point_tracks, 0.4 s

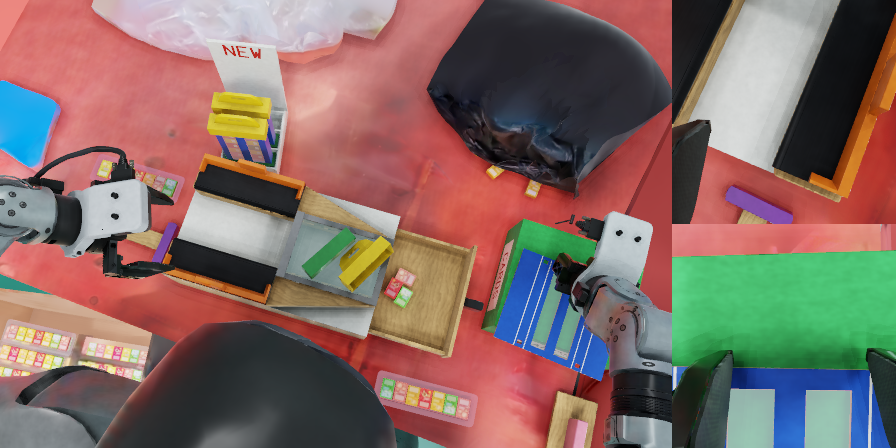R 315 58 713, 20 -21 96, 93 36 -11, 49. L -194 13 630, 65 14 75, 8 97 -25, 71. Camera 788, 0 -25 -97
0: (606.7, 301.2, 0.599)
1: (555.5, 259.3, 0.717)
2: (607.7, 278.8, 0.710)
10: (56.5, 219.5, 0.540)
11: (164.8, 274.6, 0.618)
12: (164.7, 197.0, 0.641)

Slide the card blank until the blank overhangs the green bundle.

0: (603.5, 309.7, 0.598)
1: (551.3, 267.5, 0.718)
2: (604.2, 287.9, 0.710)
10: (56.6, 219.4, 0.539)
11: (164.9, 275.3, 0.618)
12: (164.7, 196.2, 0.641)
